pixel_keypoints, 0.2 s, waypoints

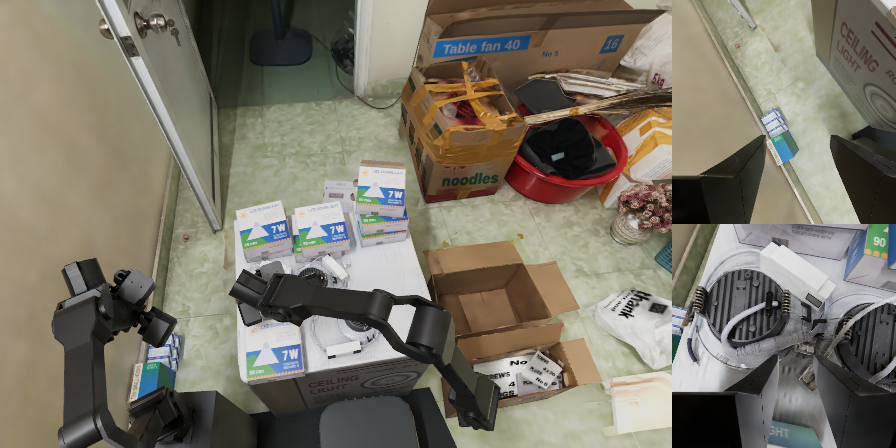R -128 170 941, -14 6 99, 94 -32 15, 26. L -418 187 857, -5 14 99, 89 46 -2, 48. Camera 929, -1 -55 -83

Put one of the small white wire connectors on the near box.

R447617503436613502457601503 L281636500323640500294617500
